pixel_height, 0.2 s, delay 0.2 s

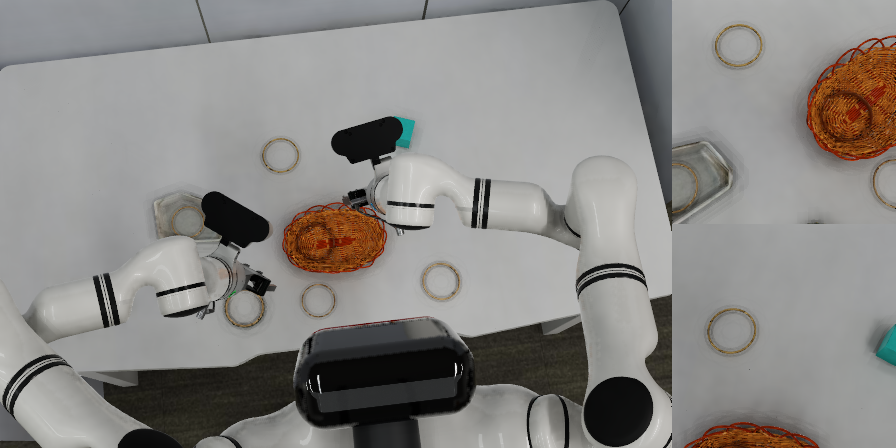R 57 1205 387, -10 94 32, 95 -1 30, 61. L -134 1199 254, 14 96 24, 88 -1 -48, 16. Camera 1366, 0 96 27, 100 0 0

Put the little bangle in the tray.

R374189158500500500501 L254274158500500500501
